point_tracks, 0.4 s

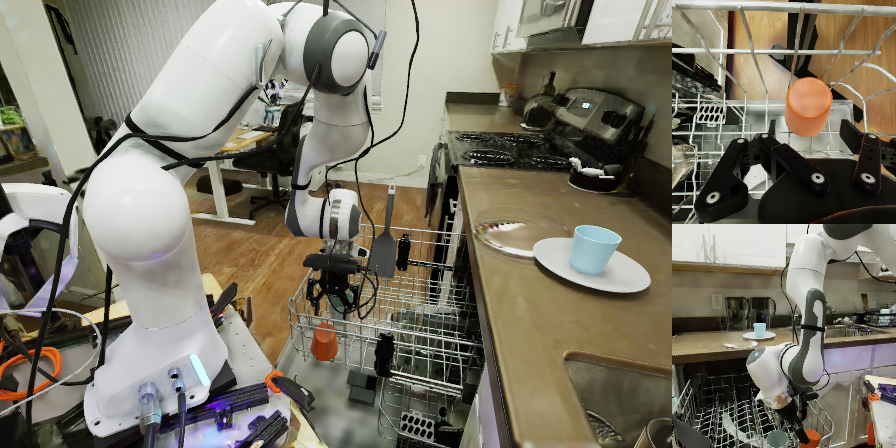R -16 257 879, -10 99 2, -96 -10 25, 77. Camera 410, 0 -89 -46
0: (334.8, 274.6, 0.877)
1: (347.5, 321.6, 0.867)
2: (313.3, 315.3, 0.891)

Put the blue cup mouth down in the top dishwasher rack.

0: (334.1, 234.4, 0.823)
1: (347.2, 284.4, 0.811)
2: (310.0, 278.3, 0.833)
